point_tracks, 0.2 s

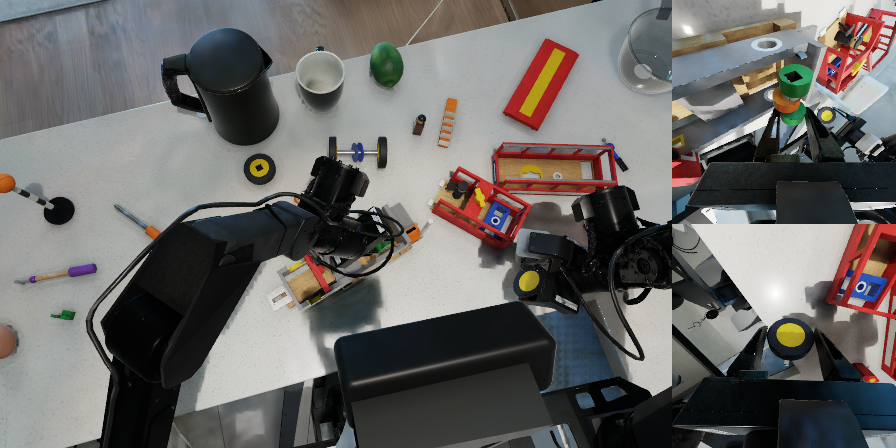R 315 91 721, -30 23 93, 36 -87 33, 60. L 78 33 739, 62 14 77, 69 -56 -45, 30. Camera 816, 0 -27 -96
0: (595.2, 271.1, 0.610)
1: (527.1, 303.9, 0.708)
2: (538.0, 258.5, 0.734)
10: (338.4, 235.0, 0.646)
11: (394.7, 235.7, 0.728)
12: (372.2, 252.1, 0.750)

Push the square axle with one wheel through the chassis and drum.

0: (585.8, 275.2, 0.607)
1: (525.2, 296.8, 0.713)
2: (527.2, 273.5, 0.725)
10: (338.3, 235.0, 0.646)
11: (387.7, 240.8, 0.735)
12: (378.7, 247.4, 0.744)
